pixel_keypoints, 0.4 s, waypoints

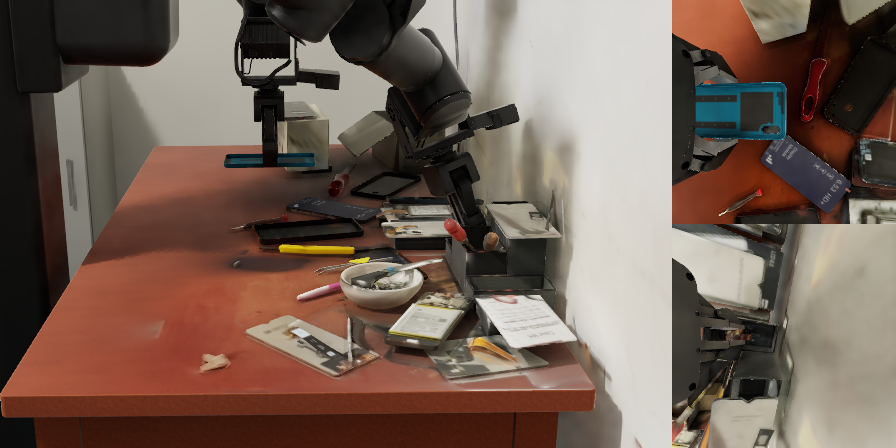R 204 17 1367, 39 92 11, 21 3 -98, 17. L -119 -118 1699, 0 95 30, 6 30 -95, 77. Camera 460, 0 -96 -30

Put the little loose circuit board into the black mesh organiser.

R607403501631514506643516496 L434306499435412501435396495
